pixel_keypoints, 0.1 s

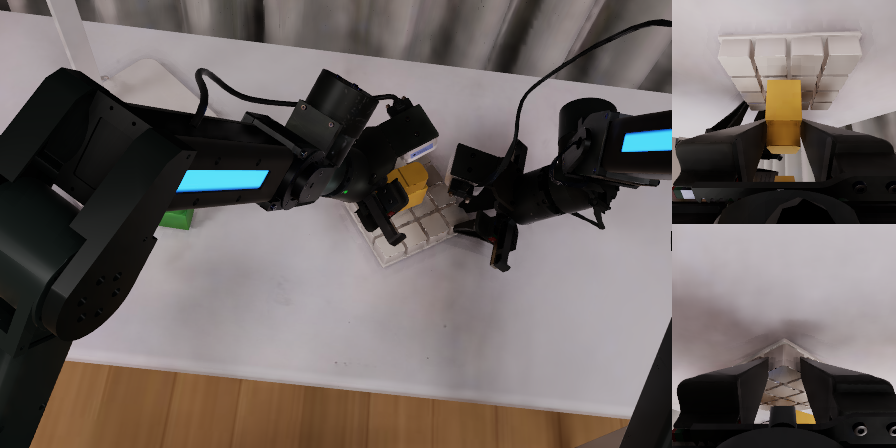R 160 -6 837, -61 22 76, -28 84 -46, 26. L 68 -42 781, 57 10 82, -43 -81 39, 29. Camera 739, 9 -47 -88

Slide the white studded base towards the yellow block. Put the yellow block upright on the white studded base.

R697457502621461505612531490 L503428508553438501562457516
